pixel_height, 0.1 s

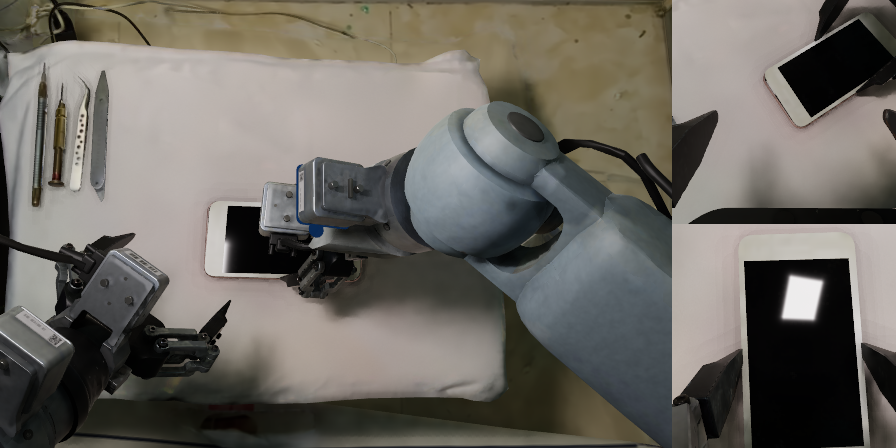R 2 686 105, -42 91 1, 2 0 100, 77. L -90 599 65, 36 77 53, 83 0 -56, 101. Camera 701, 8 98 18, 100 -8 0

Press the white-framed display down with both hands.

R287240015500500500514 L184266099499500501460
